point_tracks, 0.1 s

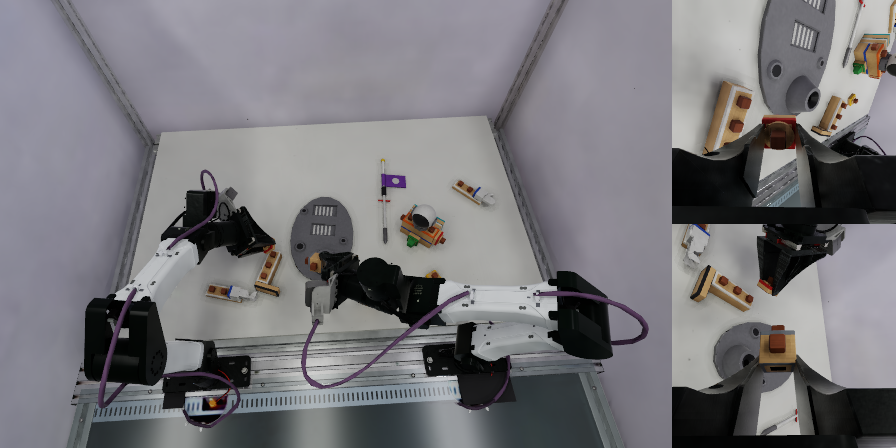R -31 86 853, -84 -24 50, 5 -93 -36, 31. L -175 46 975, 57 -7 82, 71 -46 -53, 31. Camera 974, -1 -51 -86
0: (370.3, 280.7, 0.793)
1: (321.3, 274.0, 0.862)
2: (322.2, 252.9, 0.844)
10: (227.1, 248.2, 0.877)
11: (272.0, 237.9, 0.961)
12: (259.4, 246.8, 0.988)

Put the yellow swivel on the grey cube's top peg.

0: (370.3, 280.7, 0.793)
1: (321.6, 267.7, 0.856)
2: (322.0, 259.4, 0.849)
10: (223.0, 244.2, 0.891)
11: (256.8, 237.4, 0.998)
12: (250.6, 239.7, 1.006)
